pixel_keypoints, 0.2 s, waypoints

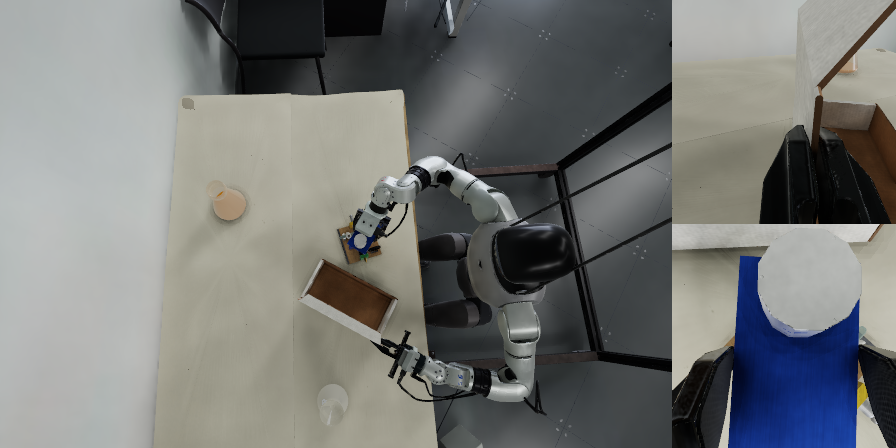R 85 28 1052, -27 69 67, -87 -48 14, 60. L 102 304 953, -88 -46 12, 47 -87 16, 2. Camera 1143, 0 -25 -97

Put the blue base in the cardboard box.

R549500491543550494523533491 L584712497545673498542681499
